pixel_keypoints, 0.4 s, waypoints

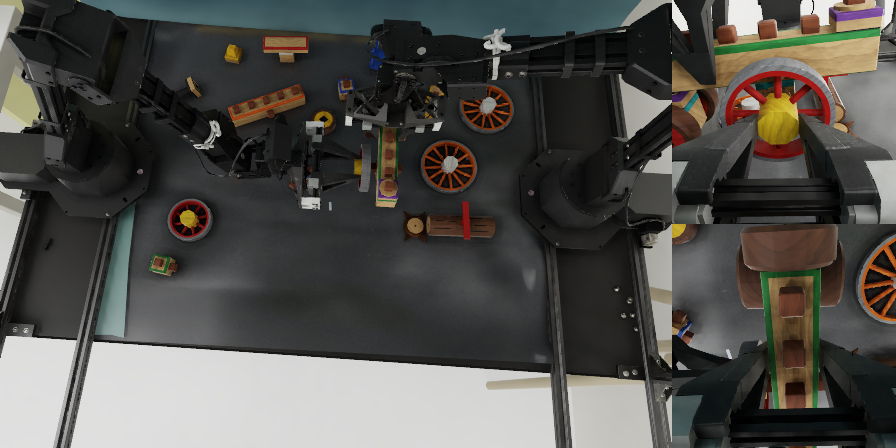R 92 -160 736, 0 21 98, 100 7 -2, 31. L 35 -100 754, 100 5 2, -4 98 -18, 27. Camera 811, 1 -27 -96

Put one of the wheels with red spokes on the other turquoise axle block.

R562313500547363500558364501 L456411500522423503523408496
